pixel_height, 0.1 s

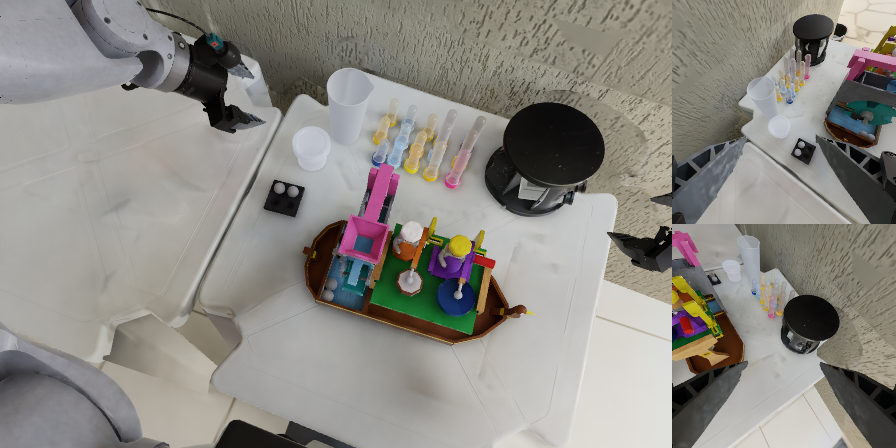R 431 610 268, -25 79 57, 81 -16 57, 82. L -135 608 474, 55 79 27, 25 15 -96, 82. Camera 897, 0 92 39, 100 0 0

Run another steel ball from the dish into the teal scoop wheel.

done
